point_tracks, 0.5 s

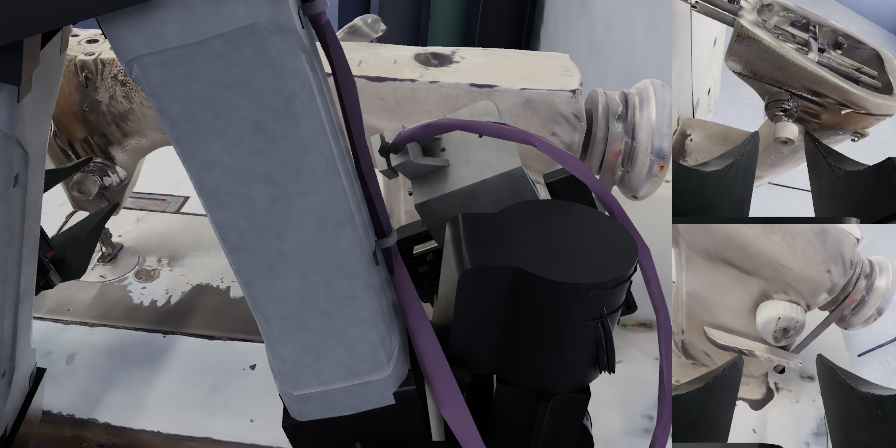R 131 18 485, 15 -56 81, 87 -32 -38, 64. L -201 -26 563, 29 -52 80, -38 -83 -40, 39. Camera 421, 1 -82 -57
0: (540.3, 378.6, 0.387)
1: (468.5, 268.4, 0.501)
2: (586.1, 231.3, 0.469)
10: (-17.9, 278.8, 0.467)
11: (66.3, 159.6, 0.551)
12: (105.2, 222.1, 0.575)

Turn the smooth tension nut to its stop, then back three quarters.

0: (540.0, 378.5, 0.387)
1: (468.4, 268.3, 0.501)
2: (585.7, 231.5, 0.469)
10: (-19.4, 277.9, 0.466)
11: (71.8, 169.3, 0.554)
12: (97.6, 210.4, 0.570)
